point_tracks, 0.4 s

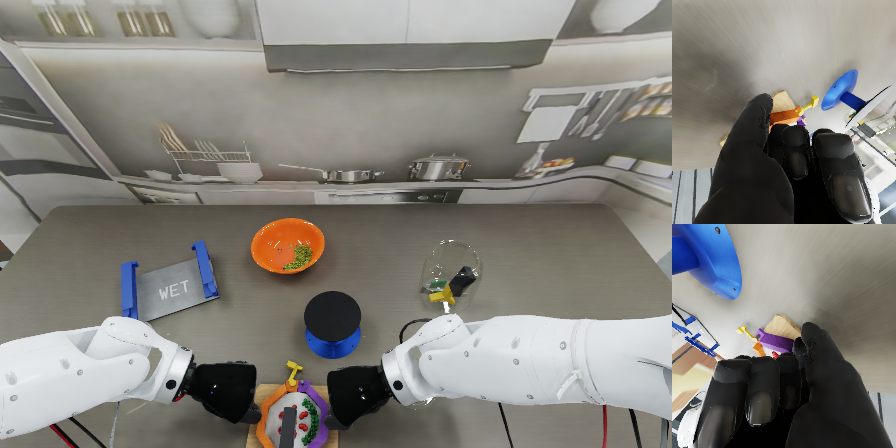R 16 330 634, 1 72 69, 100 -1 0, 0, tips -8 -141 170, -12 -156 165, -13 -137 112, 1 -131 102, 13 -132 90. L -161 326 638, 0 72 70, 100 3 -3, 0, tips 19 145 174, 6 156 172, 2 139 117, 13 138 106, 27 128 86. Camera 696, -1 -71 -70
0: (345.8, 383.9, 0.551)
1: (339.5, 412.3, 0.635)
2: (350.9, 412.2, 0.634)
3: (-0.008, -0.141, 0.170)
4: (-0.012, -0.156, 0.165)
5: (-0.013, -0.137, 0.112)
6: (0.001, -0.131, 0.102)
7: (0.013, -0.132, 0.090)
10: (230.8, 380.6, 0.555)
11: (250.2, 409.3, 0.638)
12: (238.9, 408.8, 0.639)
13: (0.019, 0.145, 0.174)
14: (0.006, 0.156, 0.172)
15: (0.002, 0.139, 0.117)
16: (0.013, 0.138, 0.106)
17: (0.027, 0.128, 0.086)

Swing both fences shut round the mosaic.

0: (343.2, 382.1, 0.552)
1: (337.1, 409.9, 0.636)
2: (348.5, 409.8, 0.636)
3: (-0.006, -0.139, 0.170)
4: (-0.011, -0.154, 0.163)
10: (234.9, 355.3, 0.585)
11: (252.0, 390.3, 0.662)
12: (241.2, 389.8, 0.663)
13: (0.018, 0.145, 0.174)
16: (0.013, 0.138, 0.107)
